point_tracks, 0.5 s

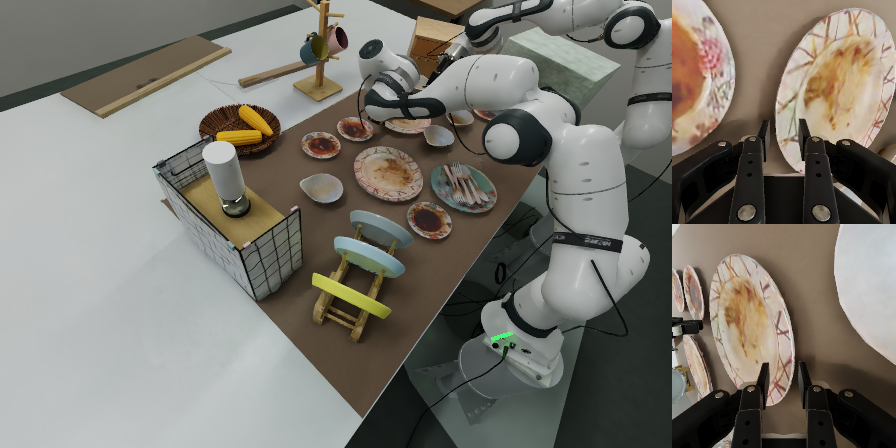R 372 -526 1261, -58 77 24, 43 4 90, 30. L 187 -396 1142, 26 24 94, 68 -74 0, 30. Camera 723, 11 -58 -81
0: (444.2, 72.4, 1.232)
1: (423.9, 95.5, 1.238)
2: (425.9, 100.6, 1.284)
10: (381.7, 99.6, 1.029)
11: (390.0, 114.4, 1.142)
12: (381.1, 124.2, 1.142)

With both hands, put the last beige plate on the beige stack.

0: (439.2, 78.8, 1.242)
1: (419.1, 101.7, 1.248)
2: (421.2, 106.5, 1.293)
10: (382.1, 104.7, 1.056)
11: (390.2, 118.8, 1.168)
12: (381.5, 128.3, 1.168)
